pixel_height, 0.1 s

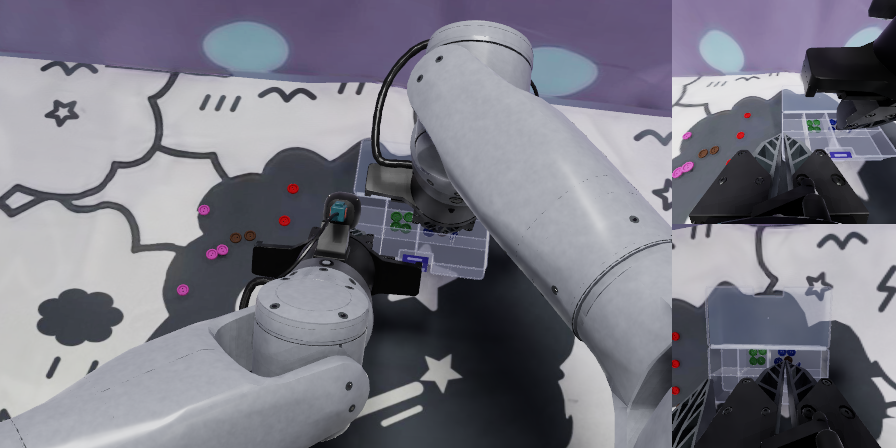R 97 824 461, 1 99 15, 99 1 -14, 0. L 10 819 447, 11 65 75, 99 0 -14, 2. Camera 842, 0 87 49, 100 0 0

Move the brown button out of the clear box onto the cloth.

R441226017500499499500 L347237023500500500498
